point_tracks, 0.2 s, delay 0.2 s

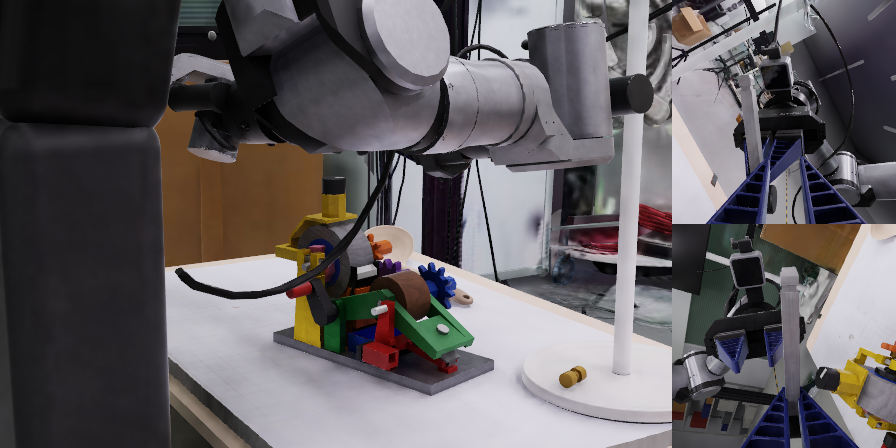R 48 -101 1078, -50 -3 86, 40 88 26, 10. L 40 -138 1100, 71 2 -70, -38 -83 -40, 25. Camera 385, 0 -98 -21
0: (444.0, 125.3, 0.974)
1: (373.8, 119.8, 1.074)
2: (384.3, 144.2, 1.082)
10: (298.3, 108.9, 1.184)
11: (363.9, 84.0, 1.091)
12: (378.4, 119.2, 1.109)

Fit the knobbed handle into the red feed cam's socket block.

0: (439.9, 120.8, 0.963)
1: (370.8, 124.6, 1.065)
2: (378.8, 140.7, 1.070)
10: (283.2, 100.3, 1.162)
11: (350.0, 76.9, 1.069)
12: (365.9, 112.5, 1.090)
